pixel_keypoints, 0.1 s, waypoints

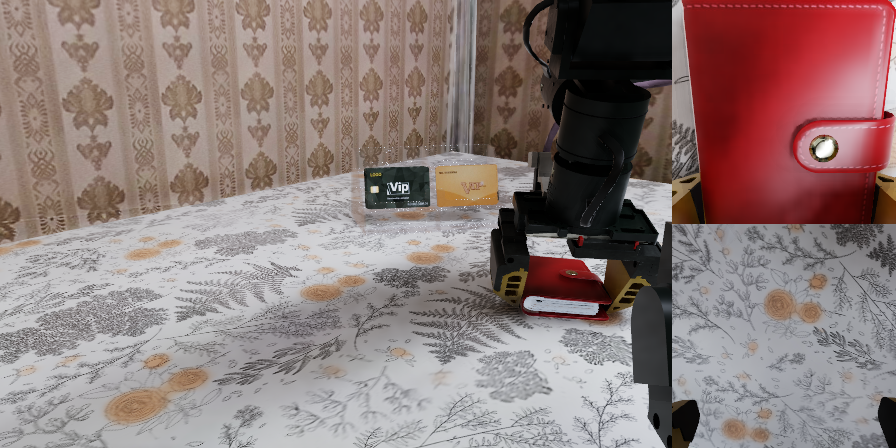R 366 -163 706, -17 91 37, 45 -26 85, 94. L 206 64 505, 2 86 51, 99 6 -14, 75. Camera 228, 0 -95 -30

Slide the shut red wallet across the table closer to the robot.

R823159497786314499787305499 L782411506807596501702583512
